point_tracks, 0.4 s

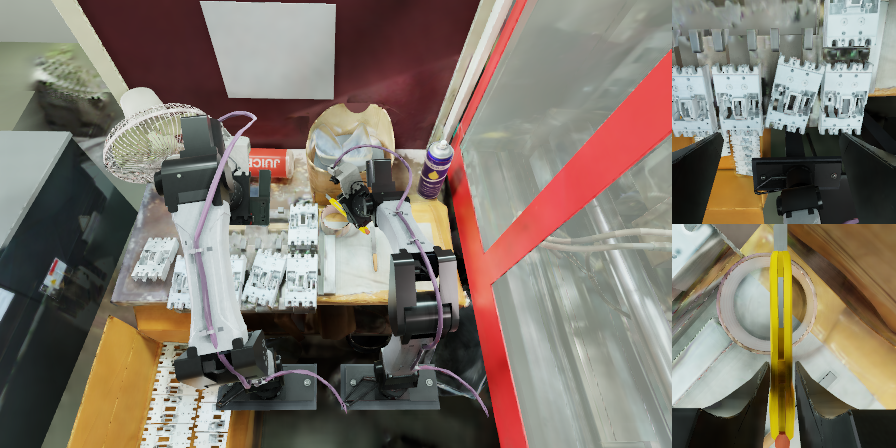R 42 -22 962, -45 -4 89, 72 -61 33, 19. L -187 -9 702, 0 5 100, 100 1 0, 87. Camera 921, 2 -49 -87
0: (376.3, 217.0, 0.855)
1: (346.6, 220.2, 0.955)
2: (356.7, 211.6, 0.968)
10: (220.7, 214.7, 0.582)
11: (267.7, 219.6, 0.702)
12: (213.2, 219.0, 0.702)

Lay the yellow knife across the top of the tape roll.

0: (372.4, 215.2, 0.876)
1: (341.8, 221.2, 0.971)
2: (350.1, 212.6, 0.986)
10: (220.7, 214.7, 0.582)
11: (267.7, 219.5, 0.702)
12: (213.1, 219.0, 0.702)
